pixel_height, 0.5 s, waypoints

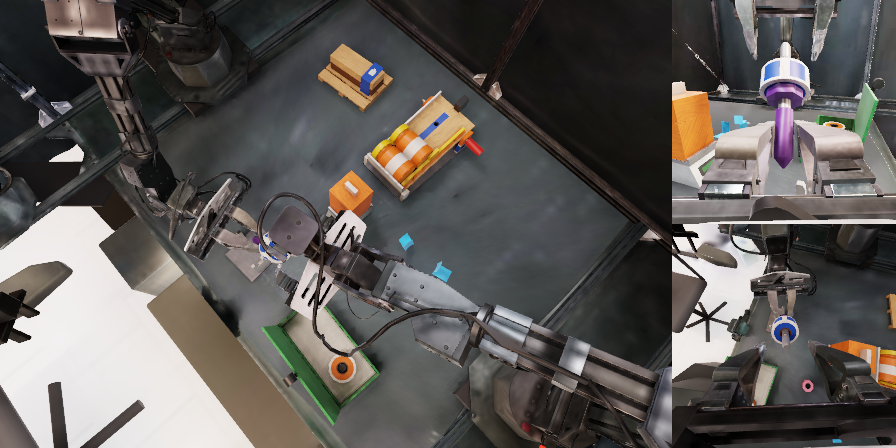R -72 604 142, -61 71 35, 51 2 86, 62. L -135 677 175, 88 -10 -47, -47 0 -88, 14. Camera 793, -1 96 29, 100 1 0

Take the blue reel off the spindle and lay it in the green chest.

R278247156500500500501 L262242116500500500486
